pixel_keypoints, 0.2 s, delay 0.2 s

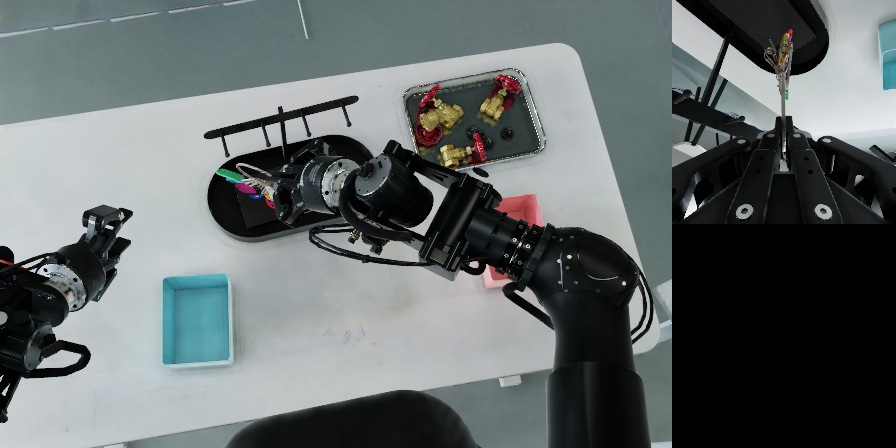R -85 -65 1059, -59 -10 80, -42 89 -19, 5. L -308 7 1056, 23 -45 86, 21 -84 -49, 47. Camera 1194, 0 -32 -95

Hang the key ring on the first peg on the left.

R469434501426420500420439501 L245570500290476499287538501
